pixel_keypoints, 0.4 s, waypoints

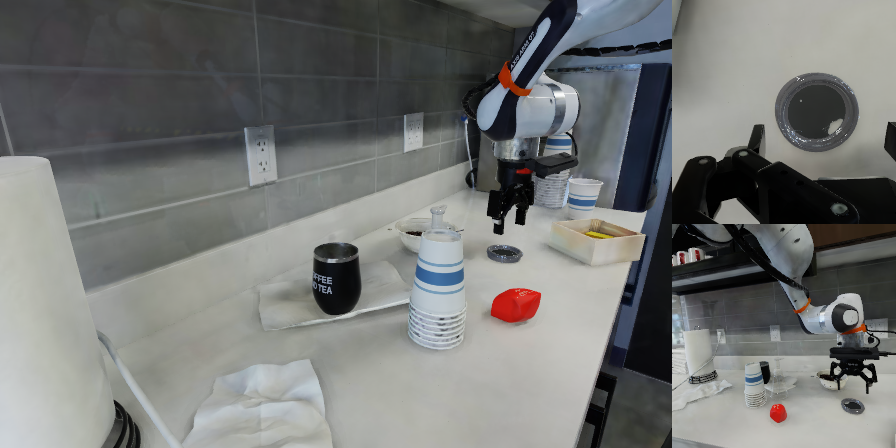R 401 14 906, 6 95 31, -80 23 -56, 88. Camera 373, -2 -95 -31

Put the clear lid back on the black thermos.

R672469522679533524653550519
